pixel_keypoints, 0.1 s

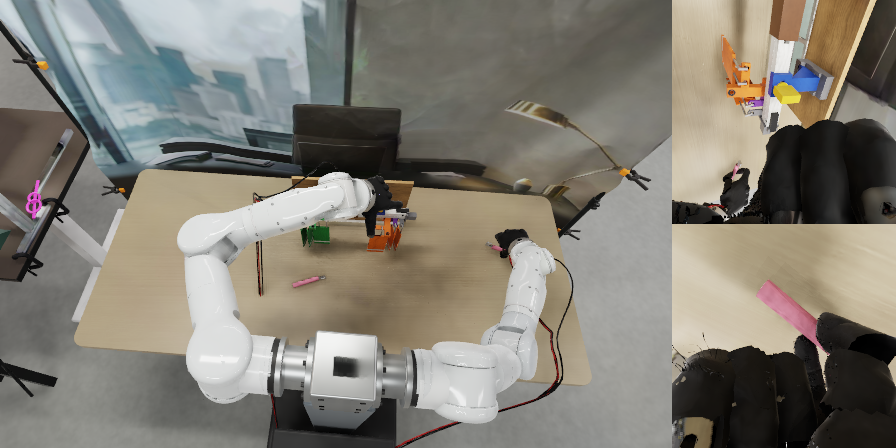R 574 88 1378, -8 51 85, -34 79 -51, 11, tips -15 -143 199, -13 -156 193, -21 -125 110, -6 -125 109, 8 -117 98. L 100 -35 1091, -8 52 85, 67 -60 43, 93, tips -69 79 201, -51 214 202, -19 123 108, -9 124 94, 8 116 92. Camera 1262, 2 -50 -86

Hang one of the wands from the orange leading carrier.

R684506476662529473662536476t500500500r500500500l500500500 L542464490552477488523509509t504503502i504497501l500500500
